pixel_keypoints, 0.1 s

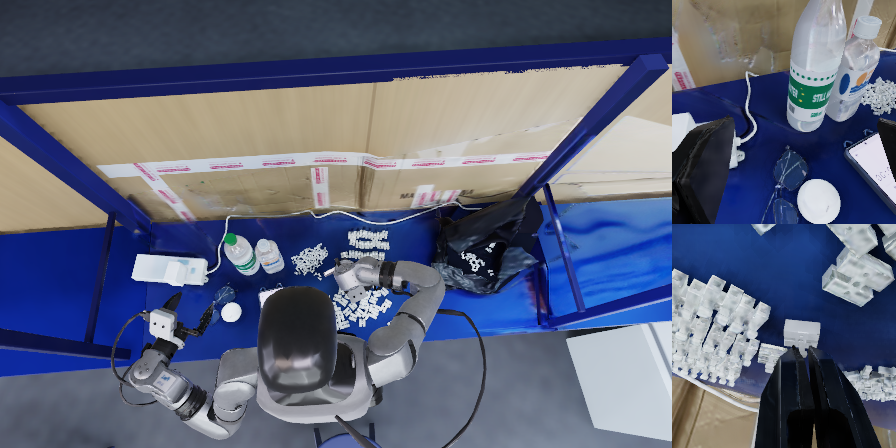R 19 120 1043, -7 -5 100, -89 45 -4, 4. L -331 182 844, 30 -72 63, 95 26 -16, 80. Camera 1026, 0 -40 -91

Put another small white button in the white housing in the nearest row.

R516578502509561500504565499 L329687500
